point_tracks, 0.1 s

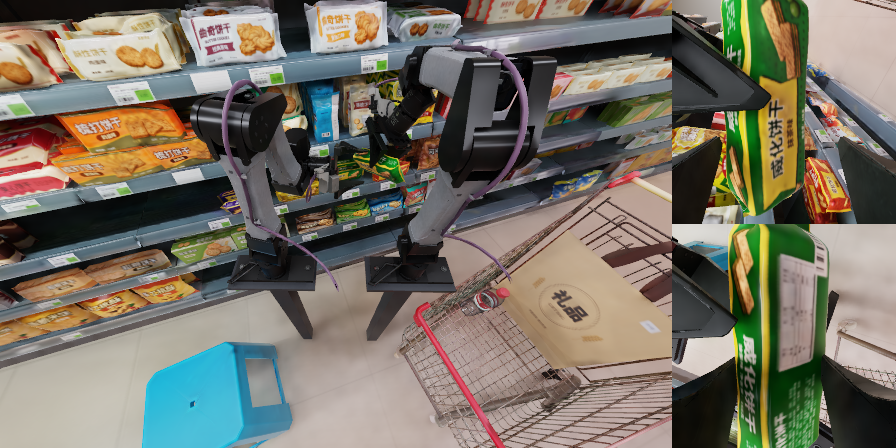R 123 -175 616, -43 42 80, 83 -15 53, 58. L 74 -163 631, 99 10 -9, -5 87 49, 87. Camera 441, -1 -61 -79
0: (409.4, 129.7, 0.520)
1: (369.2, 162.1, 0.595)
2: (389.4, 162.0, 0.637)
10: (320.8, 164.4, 0.641)
11: (359.8, 185.3, 0.657)
12: (363.6, 148.4, 0.604)

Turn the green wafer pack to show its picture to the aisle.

0: (409.4, 129.7, 0.520)
1: (370.2, 162.1, 0.597)
2: (388.5, 162.0, 0.635)
10: (324.5, 160.2, 0.647)
11: (363.4, 179.9, 0.666)
12: (367.0, 143.4, 0.609)
